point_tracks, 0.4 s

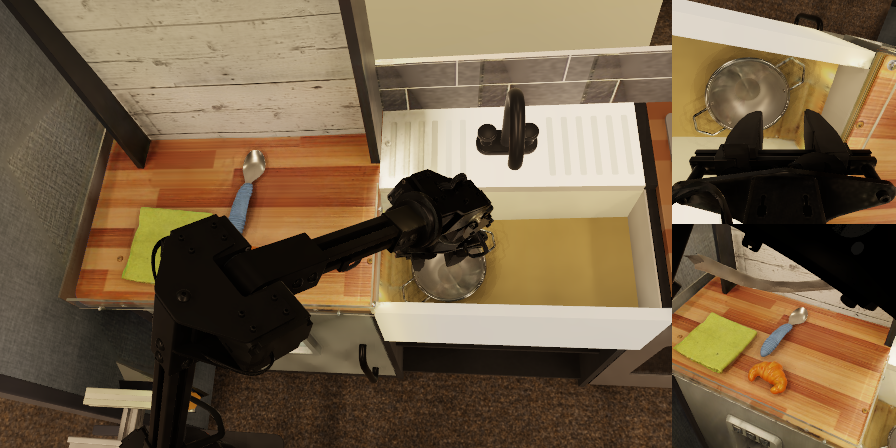R 112 36 720, -4 33 94, -99 11 -8, 33. Camera 700, -17 -41 -90
0: (455.8, 220.4, 0.607)
1: (455.0, 252.8, 0.722)
2: (410.4, 258.0, 0.718)

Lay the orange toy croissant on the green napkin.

0: (400.2, 203.7, 0.585)
1: (413.2, 234.6, 0.701)
2: (370.2, 253.6, 0.694)
